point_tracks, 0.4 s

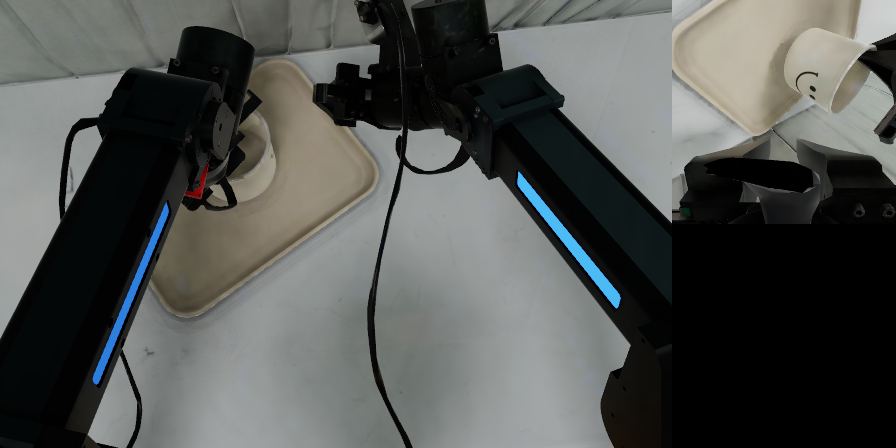R -7 -134 707, -70 -12 71, -71 4 -70, 26. L -147 -55 705, -19 6 98, -66 73 -18, 5. Camera 759, 0 -27 -96
0: (415.9, 99.3, 0.622)
1: (344.0, 102.7, 0.723)
2: (313.6, 98.8, 0.691)
10: (198.3, 154.9, 0.587)
11: (191.8, 181.5, 0.703)
12: (207.9, 165.0, 0.707)

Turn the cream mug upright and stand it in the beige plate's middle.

0: (417.2, 103.0, 0.629)
1: (349.9, 106.1, 0.733)
2: (318.3, 102.2, 0.702)
10: (196.8, 161.0, 0.588)
11: (187.3, 188.9, 0.702)
12: (200.3, 175.8, 0.707)
